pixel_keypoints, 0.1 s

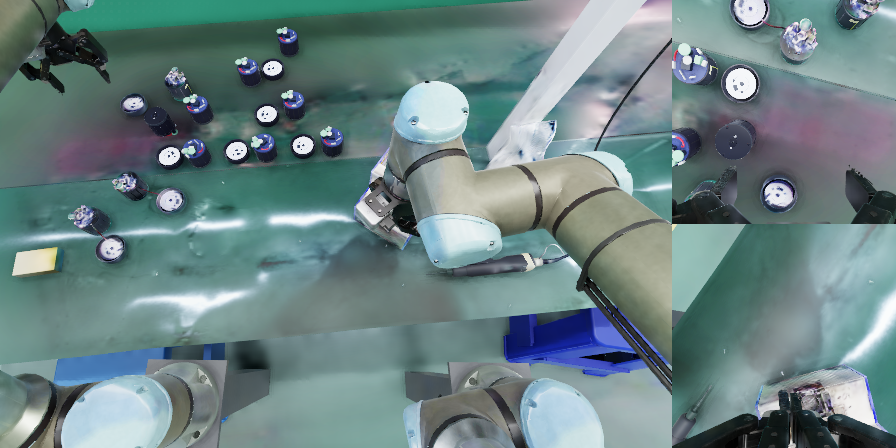R 108 -4 660, 0 37 93, -64 -71 29, 3. L -528 -295 726, 0 37 93, -94 31 -12, 87. Camera 764, -1 -37 -93

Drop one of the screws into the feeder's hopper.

R574397478565453483558446480 L206218500224303500279282501
